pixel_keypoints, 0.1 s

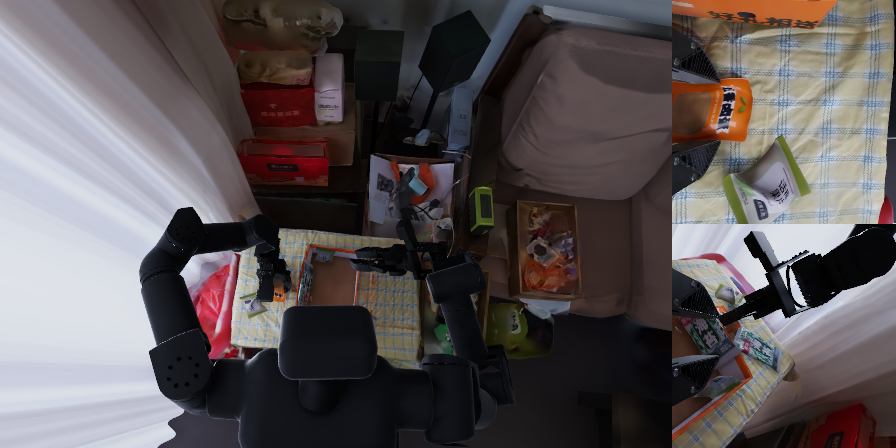R 61 96 1223, -84 2 54, 44 -56 70, 35. L -197 216 1411, -2 57 82, -100 -6 2, 54. Camera 1417, 0 -33 -94

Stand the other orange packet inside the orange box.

R559551500518557503524542498 L437568487431593488450595488
